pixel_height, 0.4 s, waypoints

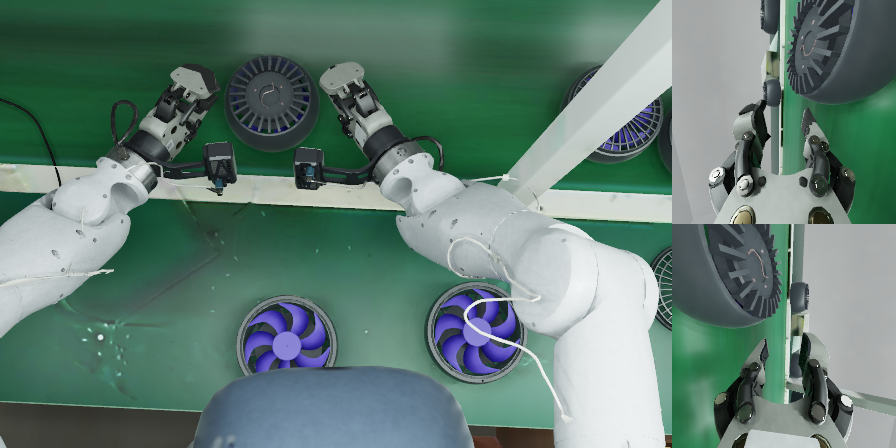R -2 1209 390, -54 27 80, -2 -95 31, 44. L -180 1211 383, 56 25 79, 2 95 -31, 45. Camera 1288, 0 99 16, 100 0 0

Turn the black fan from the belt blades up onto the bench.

R332090044500501501501 L211094044500499500501
